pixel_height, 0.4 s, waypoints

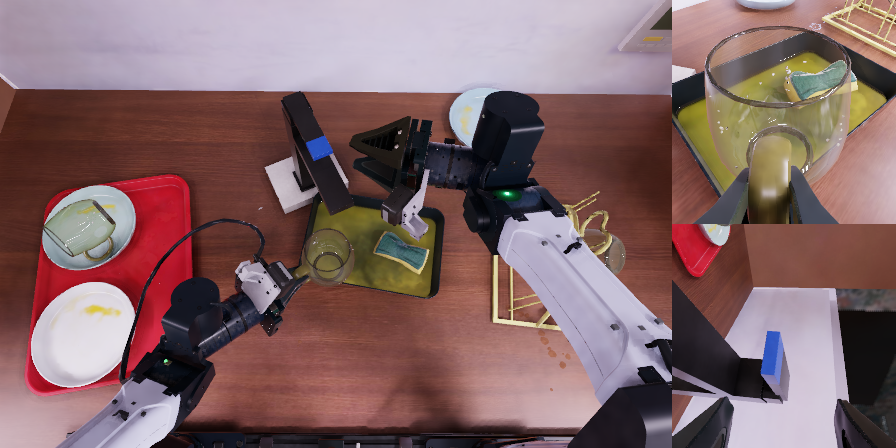R 34 430 271, -96 14 26, -13 -99 4, 47. L -64 589 133, 72 37 58, 63 -2 -77, 17. Camera 707, 0 93 36, 100 0 0

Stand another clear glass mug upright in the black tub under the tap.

R356155265497503499499 L299276123502501500483
